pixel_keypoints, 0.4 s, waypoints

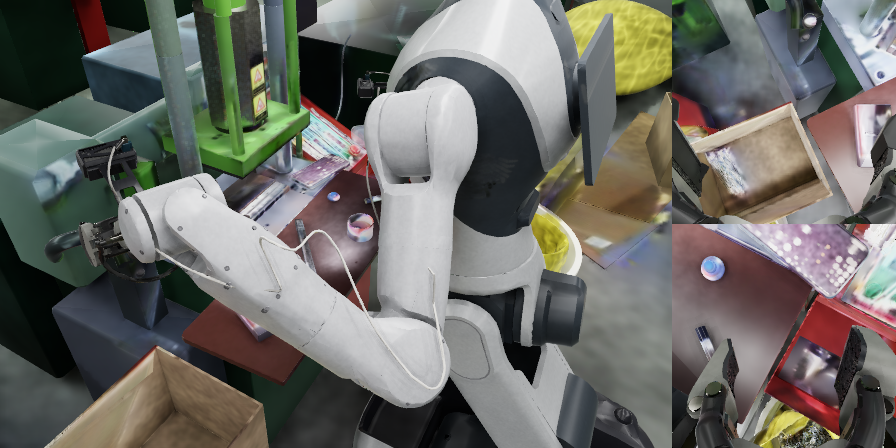R 91 -227 1391, -63 64 44, 0 -57 82, 77. L -300 9 794, -52 6 85, 79 -34 51, 121. Camera 922, 1 -78 -62

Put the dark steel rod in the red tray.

R558352469547426482539412458
